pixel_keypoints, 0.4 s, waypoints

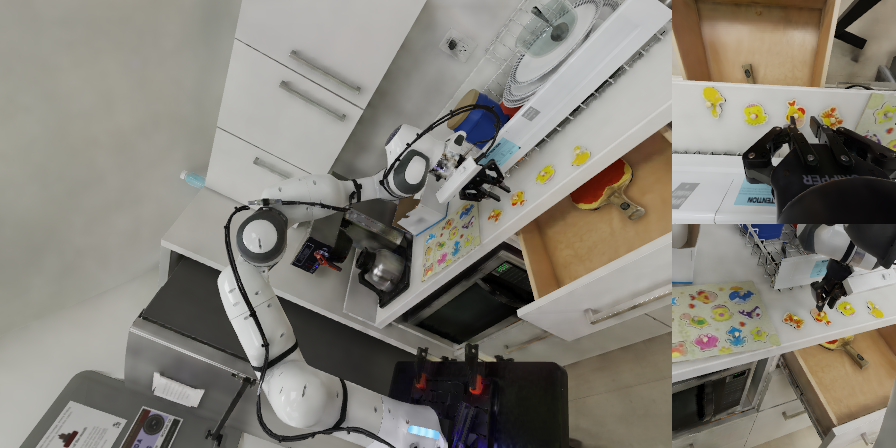R 453 -85 894, 89 42 16, -41 62 67, 32. Camera 567, -89 -43 -16

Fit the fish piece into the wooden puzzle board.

R643430504686448502669470507
